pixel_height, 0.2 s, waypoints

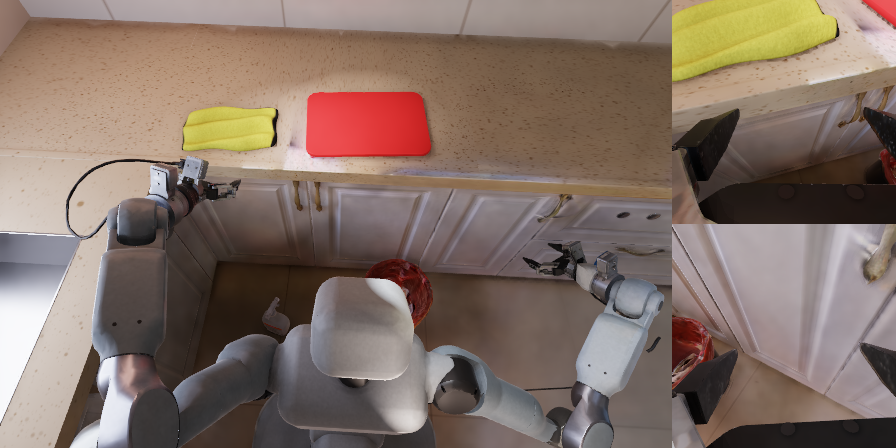R 622 1068 522, -38 59 71, 88 0 47, 101. L -280 764 580, 25 56 79, 96 0 -30, 99. Camera 1602, 0 87 50, 100 0 0

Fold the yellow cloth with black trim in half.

L214166842500493495489
